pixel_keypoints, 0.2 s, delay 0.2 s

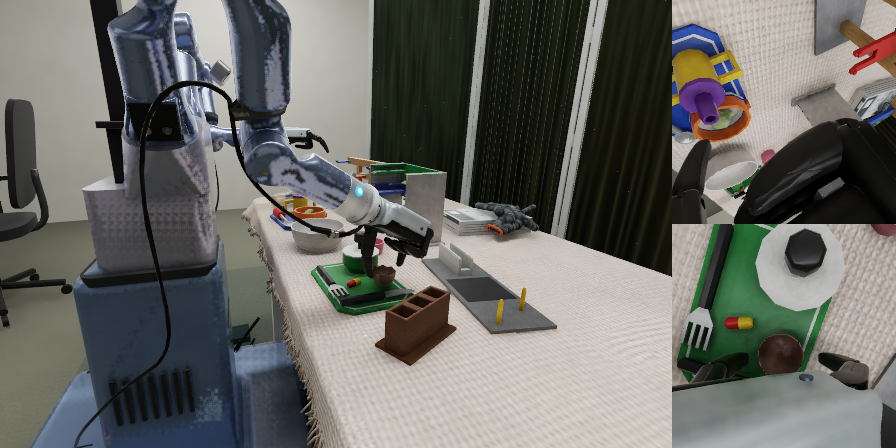R 87 75 624, -13 89 44, 78 -18 60, 63, tips -10 57 134, -10 139 140, -16 85 83, -34 84 78, -53 89 76. L -77 -200 1110, 54 82 -18, 84 -52 16, 104, tips 19 35 127, 20 156 135, 23 85 77, 39 86 69, 57 92 62. Camera 286, 0 -96 -28

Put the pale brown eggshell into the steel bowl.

R563481508532583509564565504
